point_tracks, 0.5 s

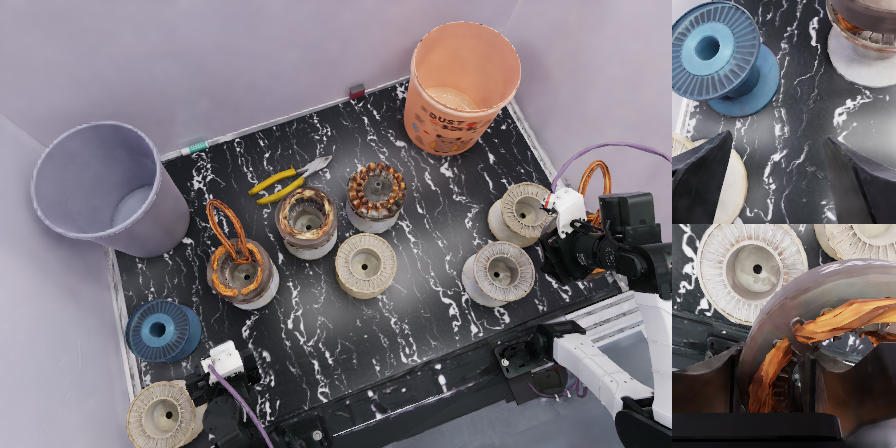R 416 68 839, -27 -5 96, 81 -55 20, 35. L -233 271 859, -47 -61 64, 88 -32 35, 72. Camera 1045, 0 -31 -95
0: (606.3, 268.5, 0.724)
1: (542.0, 267.4, 0.834)
2: (562.4, 251.1, 0.845)
10: (237.4, 415.8, 0.782)
11: (239.7, 351.8, 0.875)
12: (194.0, 371.9, 0.842)

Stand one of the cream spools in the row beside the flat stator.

0: (606.4, 268.5, 0.724)
1: (548.5, 262.2, 0.838)
2: (555.9, 256.3, 0.842)
10: (211.0, 434.5, 0.765)
11: (211.4, 368.5, 0.858)
12: (167.8, 398.2, 0.834)
